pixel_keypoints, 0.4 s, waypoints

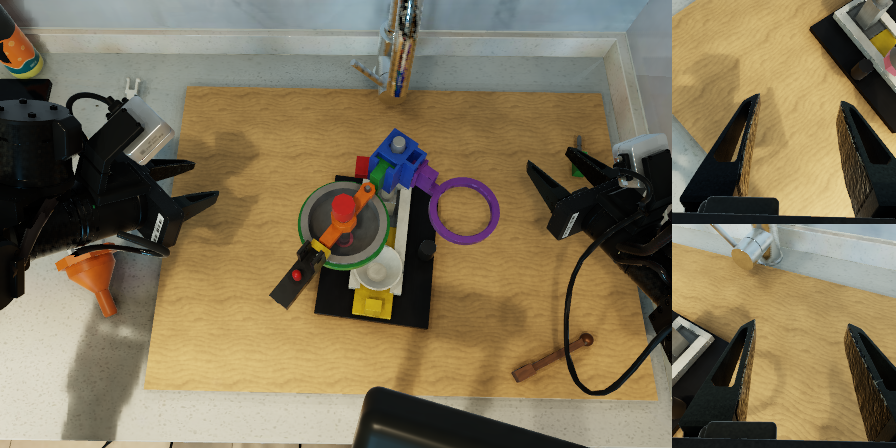R 252 -67 614, -41 -69 59, 91 -33 25, 51. L -152 -42 572, 59 -26 76, 69 65 -32, 42. Camera 706, 0 -36 -93

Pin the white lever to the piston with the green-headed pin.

R780535614724439644771445617 L225426624323415643277389629
